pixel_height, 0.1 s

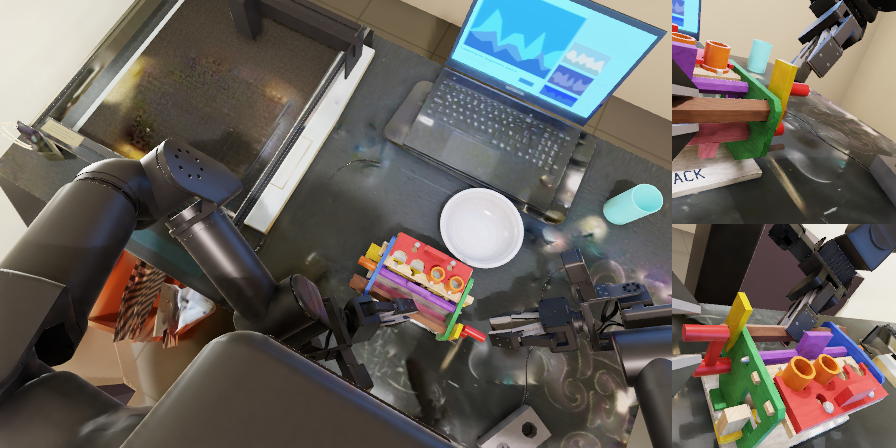R 294 772 20, -86 51 -10, 34 70 63, 32. L 134 808 59, 92 35 20, -24 87 -43, 20. Camera 899, 0 96 28, 100 0 0

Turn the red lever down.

R496331126499501500499 L406310090500500500480
